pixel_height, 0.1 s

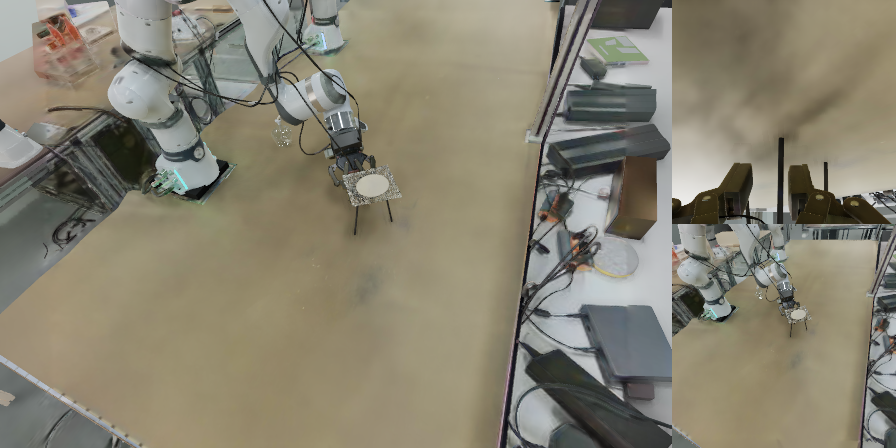R -14 714 715, 18 62 -77, 98 -2 22, 29. Camera 752, -9 75 65, 99 11 0

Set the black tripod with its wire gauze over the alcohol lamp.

R363198031501502498499
